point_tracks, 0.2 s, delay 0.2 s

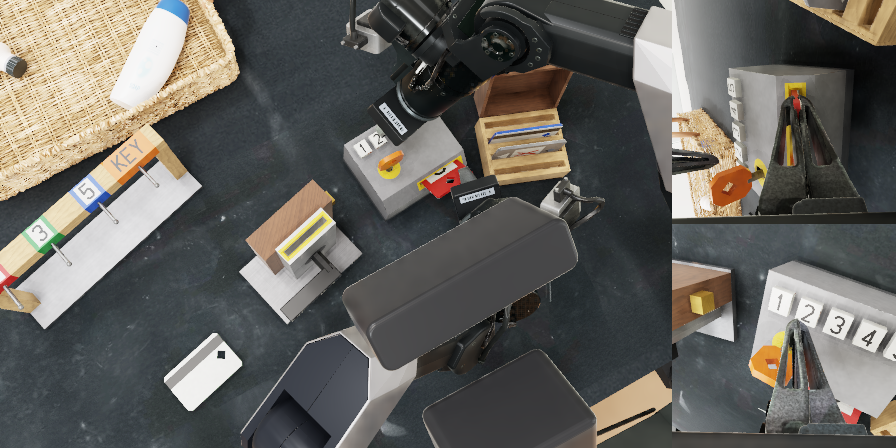R 56 -112 752, -41 28 87, 65 -58 49, 0. L 157 -56 777, -10 -72 69, 31 64 70, 4. Camera 817, 0 -21 -98
0: (441.0, 79.8, 0.648)
1: (379.1, 132.5, 0.747)
2: (389.6, 123.9, 0.757)
10: (492.6, 251.4, 0.694)
11: (467.8, 183.9, 0.785)
12: (464.4, 170.3, 0.768)

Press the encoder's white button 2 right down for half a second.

0: (438.3, 86.7, 0.666)
1: (380.0, 138.5, 0.766)
2: (390.4, 129.9, 0.776)
10: (491.5, 251.8, 0.695)
11: (466.1, 183.7, 0.786)
12: (463.3, 172.3, 0.772)
